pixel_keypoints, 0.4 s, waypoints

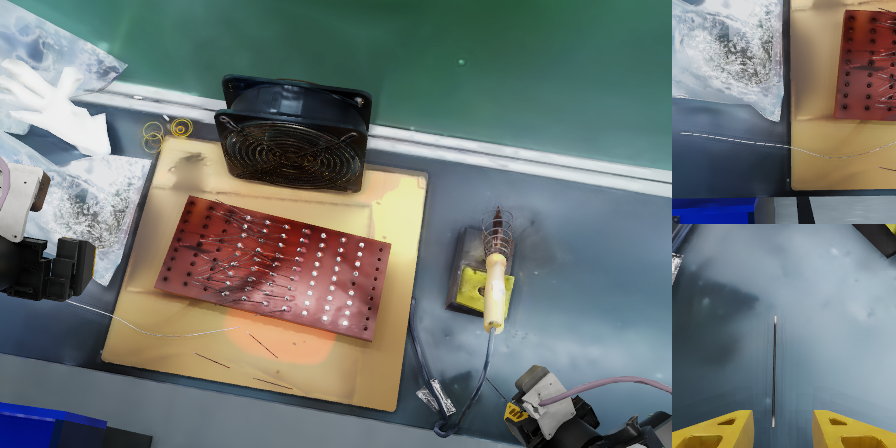R 259 250 1034, -45 -29 85, 76 -62 19, 22. L -336 27 830, 7 -13 99, 98 17 -5, 94. Camera 1102, 0 -32 -95

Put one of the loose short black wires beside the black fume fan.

R733828521663774518681748518
